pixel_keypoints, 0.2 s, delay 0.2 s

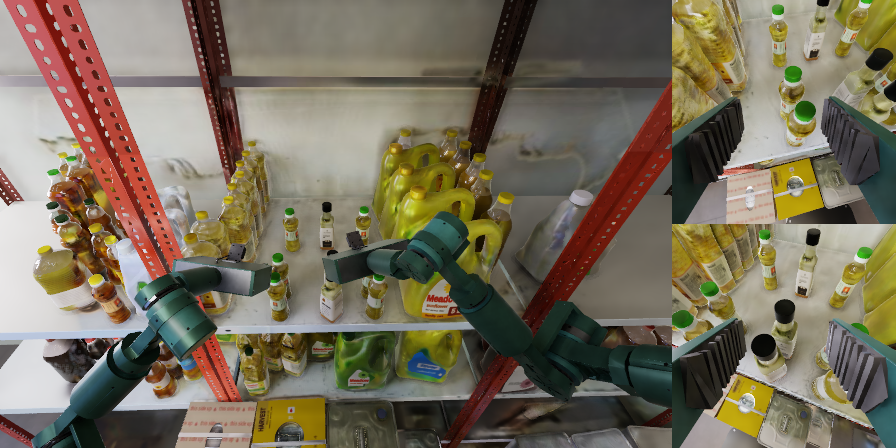R 24 73 725, -28 5 96, 93 -23 29, 54. L -188 96 706, 14 3 99, 98 12 -14, 54. Base. Camera 757, 1 -78 -63

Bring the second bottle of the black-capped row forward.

done
